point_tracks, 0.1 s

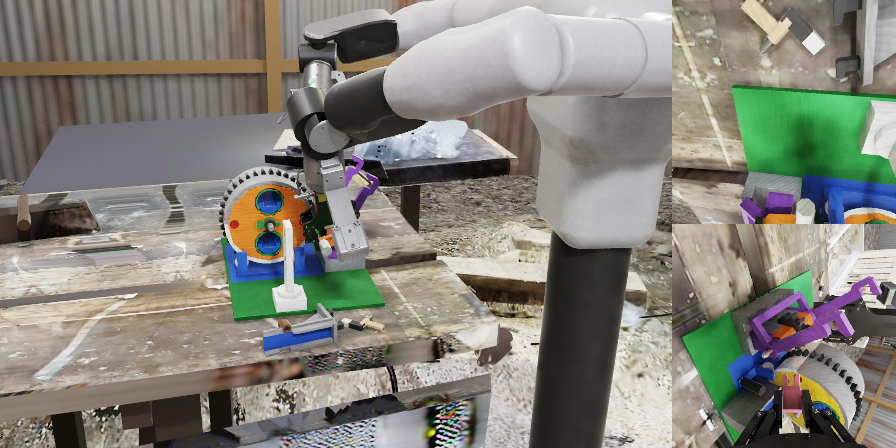R -32 -109 1359, -1 86 -52, -4 -52 -86, 17. L -6 22 1211, 6 61 79, -96 24 -12, 46. Camera 531, 0 -93 -36
0: (319.8, 111.6, 1.420)
1: (319.1, 169.5, 1.374)
2: (317.8, 157.6, 1.343)
10: (327.4, 189.3, 1.117)
11: (312.4, 242.8, 1.207)
12: (352.2, 232.6, 1.215)

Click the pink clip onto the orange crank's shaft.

0: (312.2, 104.2, 1.393)
1: (311.2, 161.8, 1.345)
2: (312.6, 155.6, 1.327)
10: (327.5, 189.2, 1.117)
11: (326.4, 239.2, 1.210)
12: (338.5, 236.2, 1.212)
